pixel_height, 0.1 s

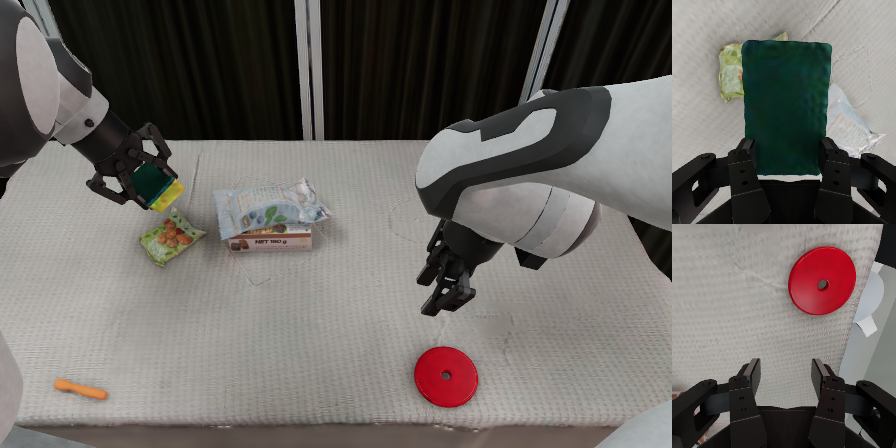R 133 695 445, -35 93 -11, 1 -11 -99, 46. L -289 686 635, 45 89 -1, 64 -31 71, 47. Camera 837, 0 77 63, 100 0 0

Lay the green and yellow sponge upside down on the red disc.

R420283146499492520501 L177198160502500479460
